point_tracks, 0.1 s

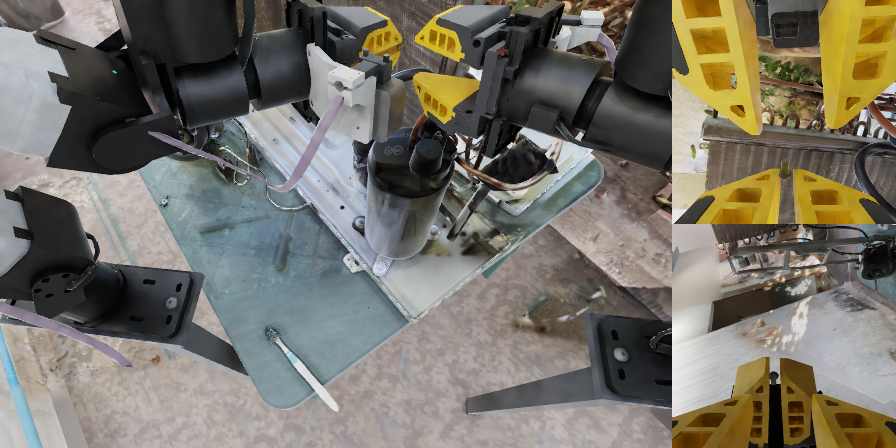R 82 -144 351, -72 -45 52, 6 72 69, 30. L 47 -162 365, 88 -33 33, 0 71 70, 5. Camera 722, -7 -45 -89
0: (571.5, 98.5, 0.288)
1: (432.9, 29.6, 0.334)
2: (426.9, 86.8, 0.368)
10: (262.8, 72.5, 0.326)
11: (386.2, 59.5, 0.374)
12: (388.6, 30.8, 0.356)

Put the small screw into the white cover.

0: (576.2, 94.9, 0.284)
1: (436.5, 22.3, 0.328)
2: (429.2, 81.6, 0.363)
10: (263.6, 71.0, 0.323)
11: (388.8, 55.1, 0.369)
12: (390.8, 30.1, 0.353)
